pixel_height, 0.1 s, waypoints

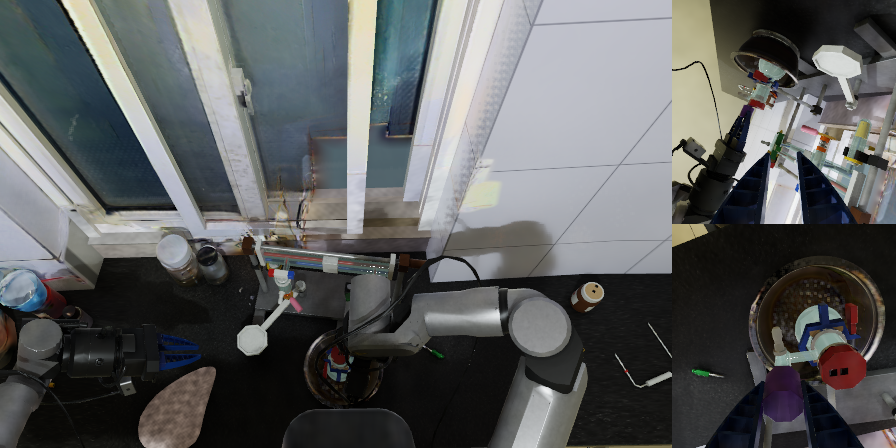R 44 1127 270, 0 100 0, -96 0 27, 29. L -305 1086 268, 86 50 13, -36 39 84, 21. Camera 1316, -1 89 45, 100 2 0

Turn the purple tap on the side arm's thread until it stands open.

R365354191499434500471 L193351230500500500501
